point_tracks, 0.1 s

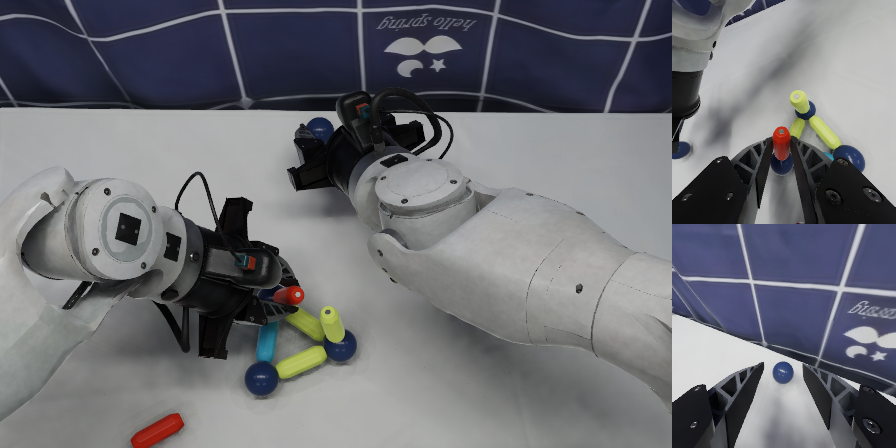R -8 -106 920, -36 -45 81, 91 -37 20, 48. L -51 72 822, 58 28 77, -15 96 -24, 18. Camera 815, 0 -48 -88
0: (371.5, 172.2, 0.823)
1: (300.9, 139.6, 0.914)
2: (355.9, 118.8, 0.927)
10: (200.7, 267.0, 0.730)
11: (281.9, 314.4, 0.818)
12: (288.0, 277.1, 0.827)

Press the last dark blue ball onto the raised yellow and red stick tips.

0: (369.3, 171.8, 0.829)
1: (299.3, 139.1, 0.920)
2: (354.1, 118.6, 0.934)
10: (200.5, 266.8, 0.730)
11: (282.9, 307.2, 0.820)
12: (286.7, 283.8, 0.825)
